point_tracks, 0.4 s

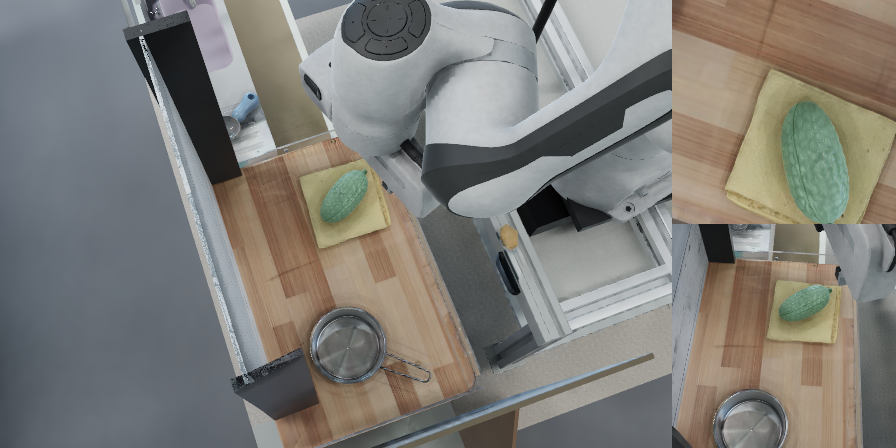R 39 -76 858, 0 30 96, -63 -74 23, 64. Camera 980, 0 -30 -95
0: (375.6, 112.1, 0.744)
1: (393.7, 184.8, 0.849)
2: (346.8, 131.9, 0.868)

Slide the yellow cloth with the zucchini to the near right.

0: (372.8, 112.4, 0.745)
1: (391.9, 185.3, 0.850)
2: (344.9, 132.5, 0.870)
